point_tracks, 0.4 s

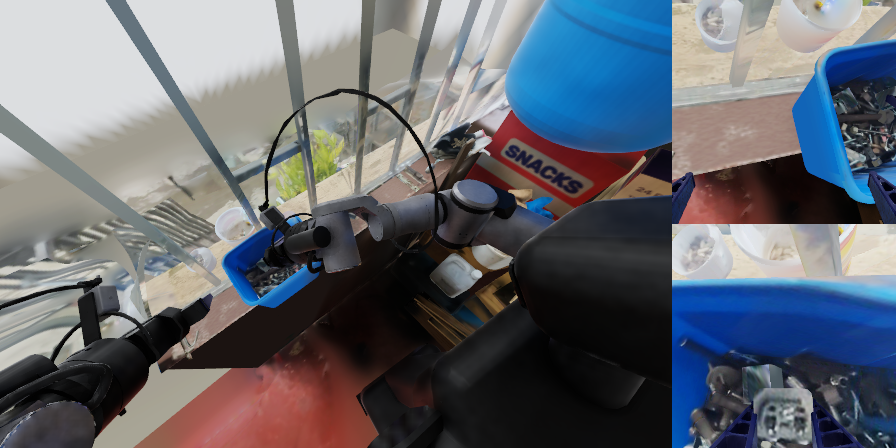R -169 75 649, -64 15 75, 59 -53 61, 30. L -295 170 471, -6 -17 98, 85 -52 -4, 103. Camera 733, -1 -51 -86
0: (296.3, 248.5, 0.559)
1: (266.6, 257.4, 0.634)
2: (280.3, 246.4, 0.664)
10: (140.7, 352.9, 0.353)
11: (212.2, 294.2, 0.468)
12: (160.3, 325.9, 0.473)

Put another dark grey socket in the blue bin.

0: (295.0, 250.4, 0.574)
1: (270.3, 255.4, 0.659)
2: (275.7, 251.1, 0.671)
10: (140.8, 352.9, 0.353)
11: (212.2, 294.2, 0.468)
12: (160.3, 325.9, 0.473)
